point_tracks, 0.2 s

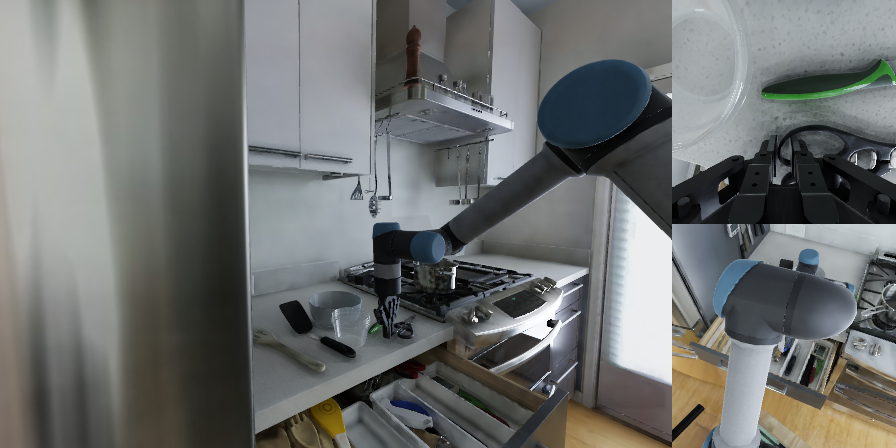R 146 301 759, 3 100 5, 57 -6 82, 12. Camera 379, 0 -100 -7
0: (386.9, 288.7, 0.753)
1: (385.5, 332.8, 0.746)
2: (390.1, 328.5, 0.772)

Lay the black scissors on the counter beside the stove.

0: (387.0, 288.8, 0.753)
1: (384.2, 334.2, 0.739)
2: (391.4, 327.4, 0.779)
